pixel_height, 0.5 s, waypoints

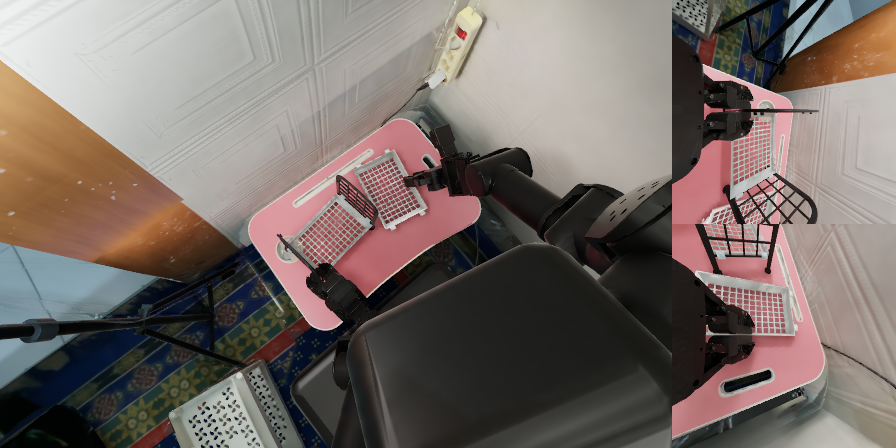R 209 1120 395, -41 87 27, 86 27 44, 2. L -60 1044 110, -55 65 53, 69 0 72, 5. Camera 1153, -1 97 23, 100 1 0

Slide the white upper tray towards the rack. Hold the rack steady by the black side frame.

R430194034499524501498 L317274109500500500495
